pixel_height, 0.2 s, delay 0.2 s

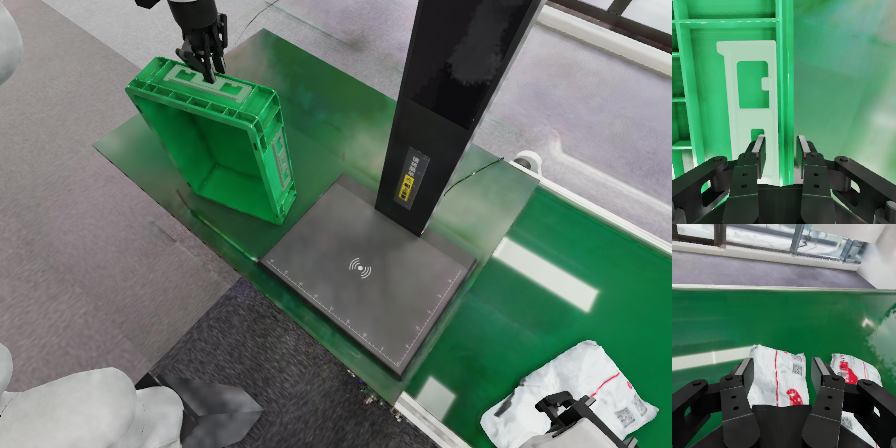R 393 579 -26, 81 50 31, 48 -26 -84, 52. L -247 474 601, -3 100 0, 39 1 92, 28. Camera 878, 0 89 46, 100 0 0

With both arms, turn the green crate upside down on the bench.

R606425299500500500499 L214072403500499497500
